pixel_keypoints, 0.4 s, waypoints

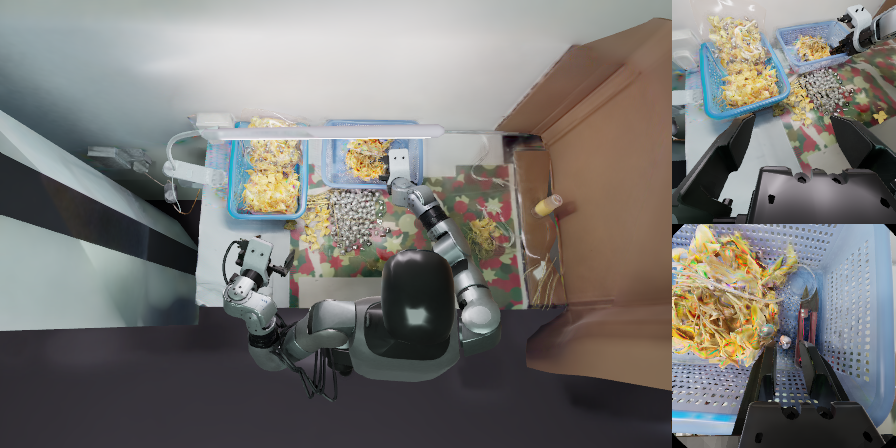R 160 -139 1158, -2 -41 91, 100 -4 0, 22. L -139 51 963, 35 -59 73, 92 38 -13, 82. Camera 1129, 0 -22 -98

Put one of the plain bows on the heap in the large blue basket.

R571447451556419450569418451 L414587500
